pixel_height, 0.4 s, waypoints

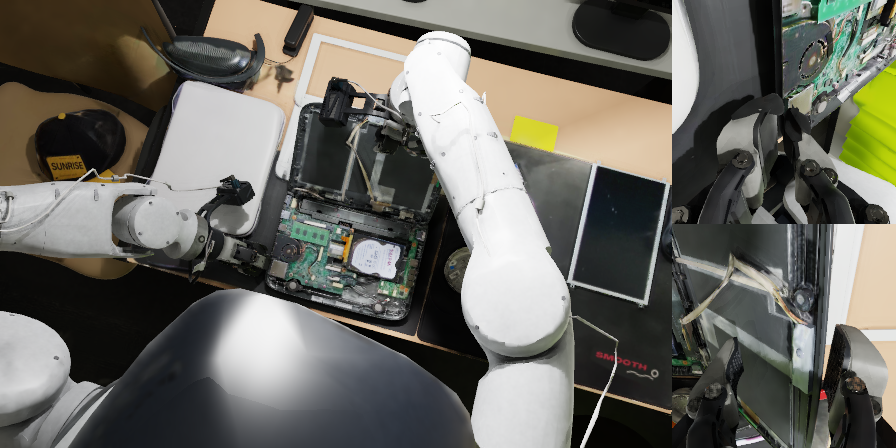R 82 915 317, -20 98 5, 25 0 97, 60. L -132 1015 106, 65 74 -17, 72 -67 -19, 0. Camera 1045, 0 99 17, 100 0 0

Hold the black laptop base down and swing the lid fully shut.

R380151170500500500499 L262262027500500501500
